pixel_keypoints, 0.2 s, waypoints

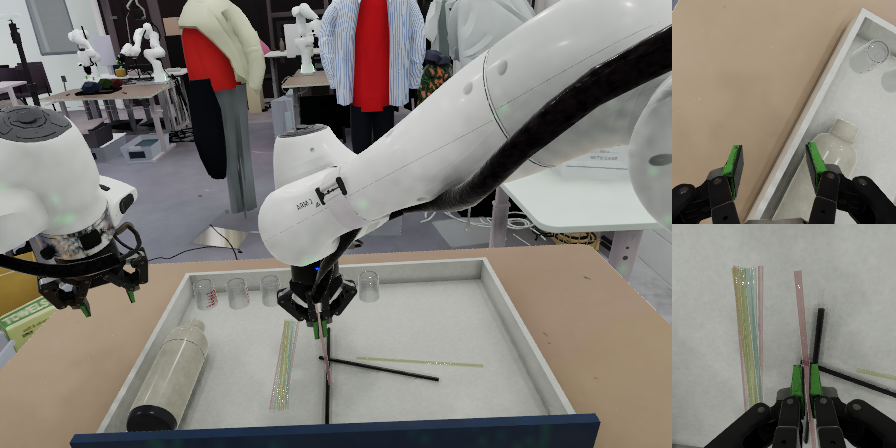R -26 177 753, 5 88 47, 99 -12 11, 4. L -356 123 698, -14 66 74, 88 -27 40, 55. Camera 556, -7 -89 -45

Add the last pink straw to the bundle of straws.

R456570499458658501469656498 L254549500302604501247630499
